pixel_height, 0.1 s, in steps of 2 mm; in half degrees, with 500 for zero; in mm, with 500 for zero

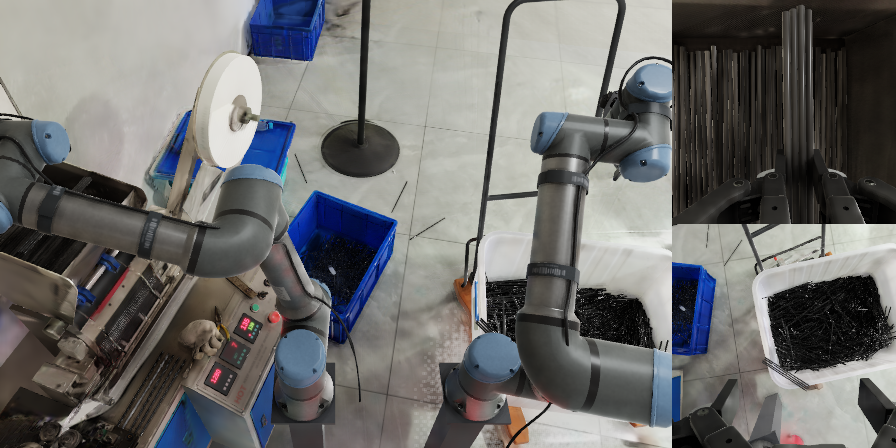R 567 860 838, 9 96 26, 94 0 -34, 88. L -614 913 761, 7 98 20, 94 0 -35, 21. Camera 2062, 0 78 63, 100 0 0

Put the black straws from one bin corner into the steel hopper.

R592172601500500500500 L064224556500500500479
